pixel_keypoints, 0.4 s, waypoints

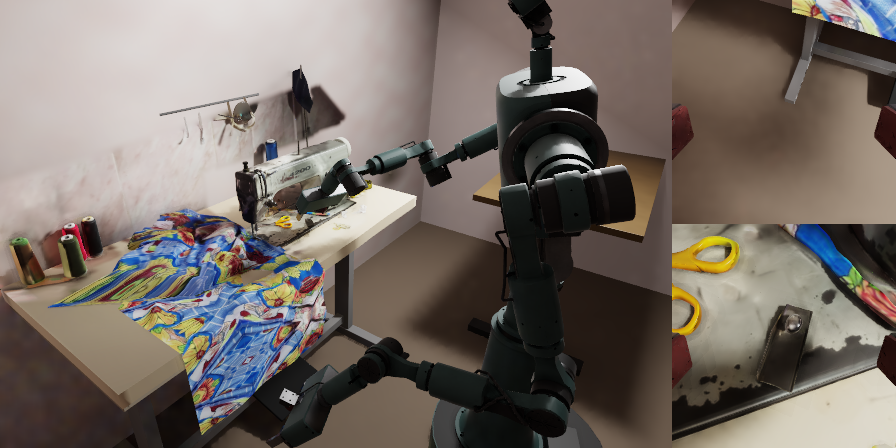R -82 -35 1489, -36 47 81, 82 -25 51, 86. L -114 425 951, -64 58 50, 29 -42 86, 86. Base. Camera 690, 0 -89 -45

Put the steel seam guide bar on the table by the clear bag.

R487457502467488508485481496 L481764500456768500437828500 B500500500
